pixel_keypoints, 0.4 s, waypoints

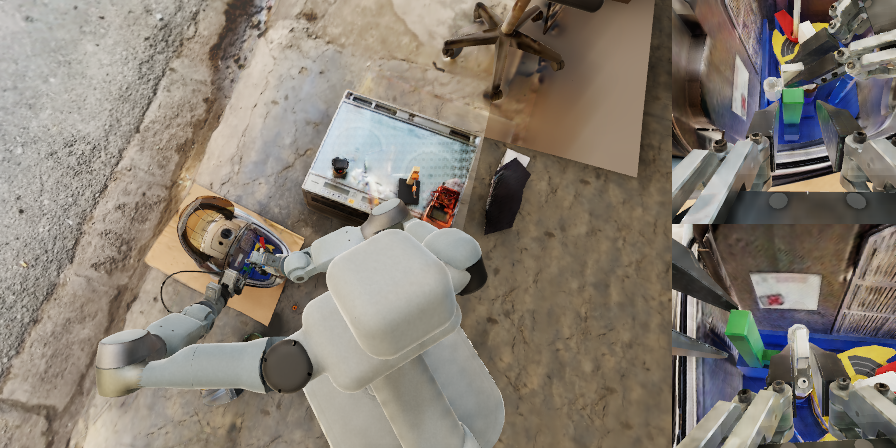R -329 147 1420, -69 1 72, 25 -94 25, 13. L -346 180 1370, 27 -39 88, 92 36 -12, 28. Camera 1531, 0 -27 -96

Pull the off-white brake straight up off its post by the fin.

R433559500415560501417552499 L393593508417571506404563508
